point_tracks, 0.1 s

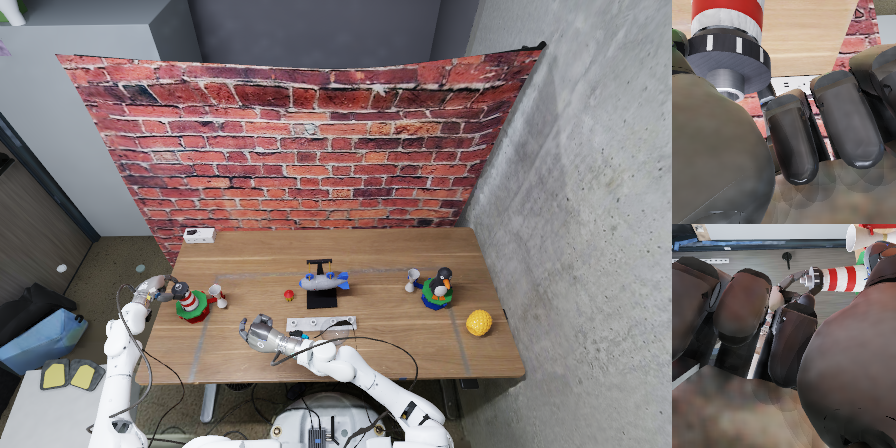R -269 325 1140, -29 -50 82, 86 23 45, 49, tips -71 -134 230, -66 -195 230, -30 -140 134, -6 -137 140, 10 -146 127. L -603 259 1299, 29 47 84, -62 -58 54, 58, tips -66 138 220, -68 212 220, -28 154 120, -7 157 116, 12 162 110. Camera 1339, -1 -65 -76
0: (259.4, 349.9, 1.042)
1: (245.6, 319.9, 1.124)
2: (265.6, 322.1, 1.155)
3: (-0.071, -0.134, 0.230)
4: (-0.066, -0.195, 0.230)
5: (-0.030, -0.140, 0.134)
6: (-0.006, -0.137, 0.140)
7: (0.010, -0.146, 0.127)
10: (154.9, 281.8, 1.198)
11: (174.3, 285.1, 1.319)
12: (181.8, 299.0, 1.278)
13: (-0.066, 0.138, 0.220)
14: (-0.068, 0.212, 0.220)
15: (-0.028, 0.154, 0.120)
16: (-0.007, 0.157, 0.116)
17: (0.012, 0.162, 0.110)

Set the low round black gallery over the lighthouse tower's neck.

0: (259.4, 349.9, 1.042)
1: (245.3, 319.9, 1.124)
2: (265.8, 322.1, 1.155)
5: (-0.030, -0.139, 0.134)
10: (155.1, 282.3, 1.199)
11: (173.3, 283.1, 1.327)
12: (183.4, 301.5, 1.273)
15: (-0.028, 0.153, 0.120)
